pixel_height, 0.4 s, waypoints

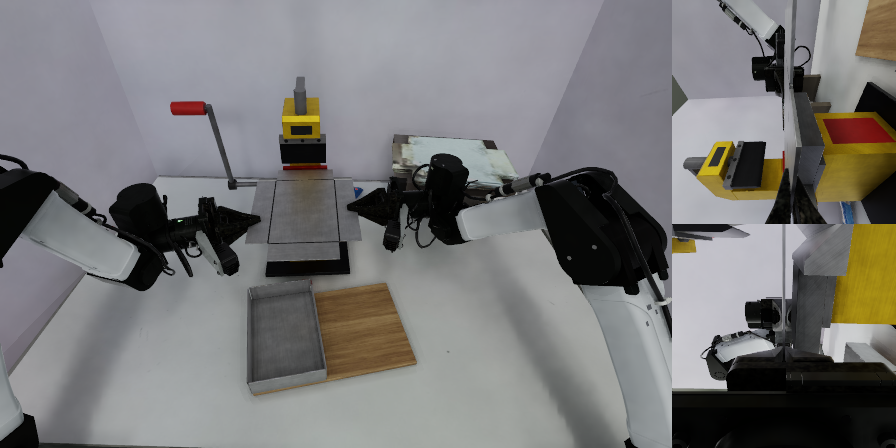R 38 413 516, -99 0 -10, 0 100 2, 2. L -149 413 476, 96 0 29, -1 100 2, 2. Camera 589, 1 66 75, 100 -1 0

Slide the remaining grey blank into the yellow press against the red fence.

R352210168496503499498 L254223168495500500498
